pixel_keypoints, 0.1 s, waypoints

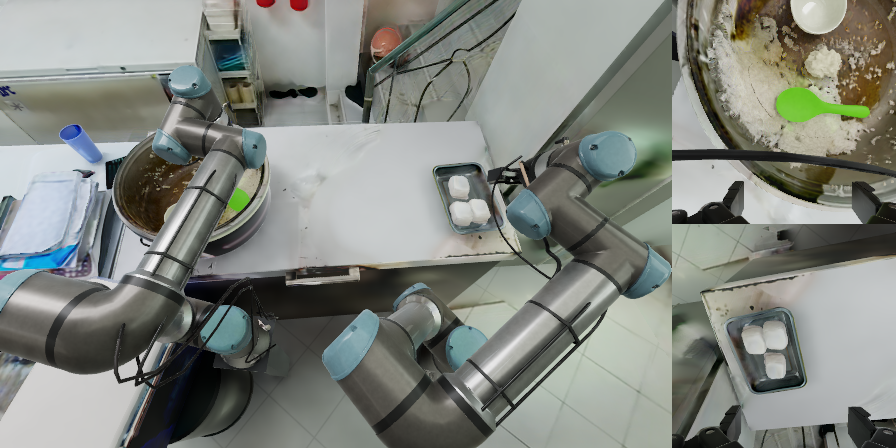R 427 -104 814, 3 0 100, -100 -9 3, 87. L -291 -193 971, 4 32 95, -54 -79 29, 88. Camera 1090, 2 -47 -88

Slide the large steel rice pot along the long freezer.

L391367592404387582404427567
